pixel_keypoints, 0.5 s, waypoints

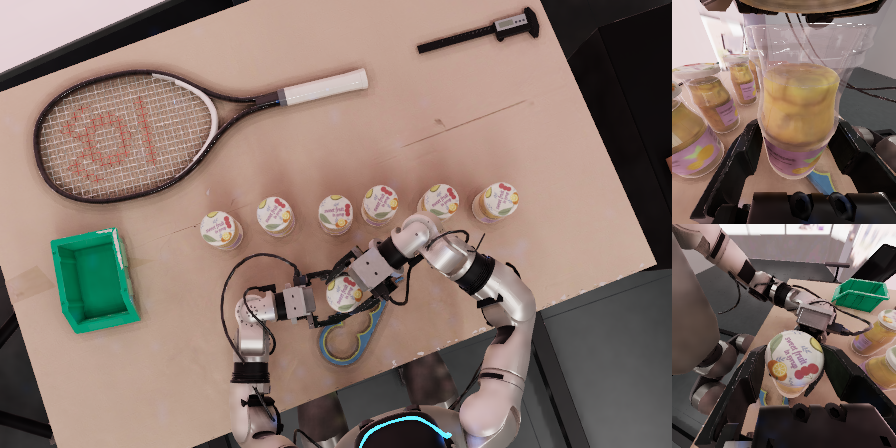R 12 115 1208, -70 62 36, -63 -77 10, 59. L 20 121 1289, 98 -18 9, 19 98 -11, 60. Camera 1392, 0 -10 -99

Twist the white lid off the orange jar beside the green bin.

R559537482503625444484575460 L409655499475615504453571501
